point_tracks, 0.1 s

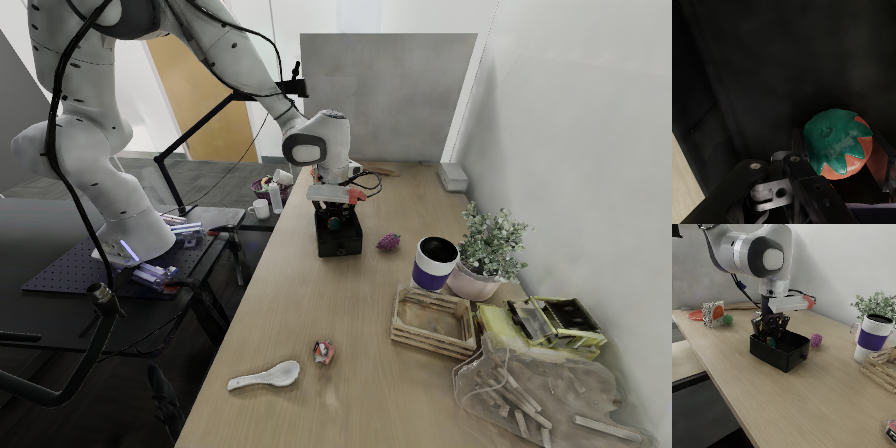R -6 -6 818, 0 78 62, -99 -10 12, 43. Camera 539, 0 -78 -62
0: (334.0, 191.5, 0.743)
1: (343.5, 223.2, 0.814)
2: (325.1, 221.4, 0.822)

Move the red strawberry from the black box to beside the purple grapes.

0: (334.1, 191.7, 0.744)
1: (337.7, 222.9, 0.817)
2: (330.9, 222.3, 0.820)
